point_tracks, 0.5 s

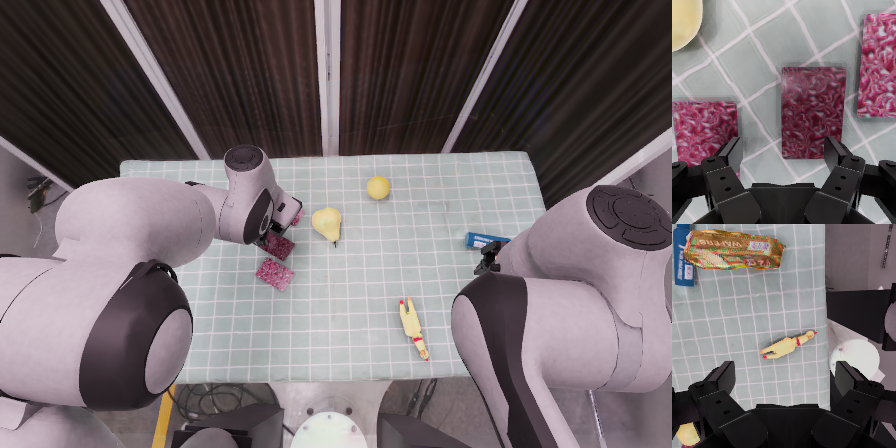R 246 125 602, 0 41 91, -6 91 -41, 85. L -167 14 950, 0 41 91, -50 79 -36, 70. Camera 902, 0 -39 -92
0: (516.5, 280.1, 0.492)
1: (480.3, 268.9, 0.623)
2: (486.8, 331.6, 0.580)
10: (264.6, 208.8, 0.840)
11: (262.9, 243.0, 0.934)
12: (282.1, 215.9, 0.966)

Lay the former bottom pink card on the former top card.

10: (259.3, 220.0, 0.829)
11: (258.4, 252.7, 0.924)
12: (278.1, 224.6, 0.954)
